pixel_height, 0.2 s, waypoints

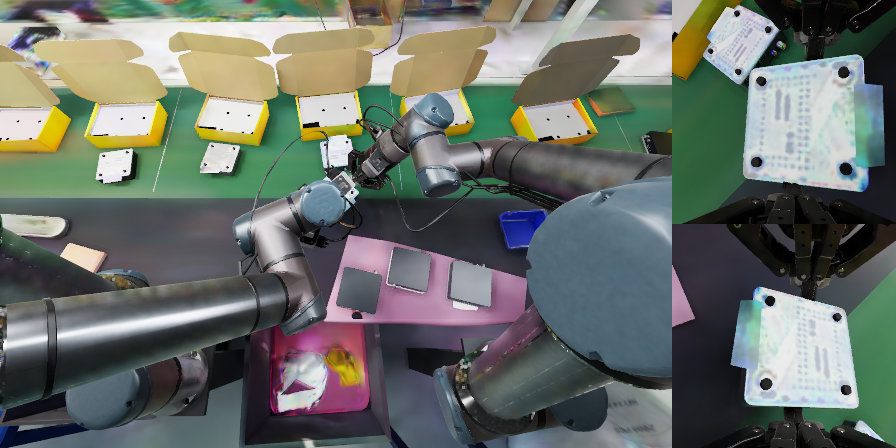R 42 683 418, -50 86 0, -66 -39 65, 0. L -55 683 340, -12 90 43, 65 39 -65, 0. Camera 750, 0 92 39, 100 0 0

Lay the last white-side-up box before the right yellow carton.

R358181067500504500499 L325202068501504499499
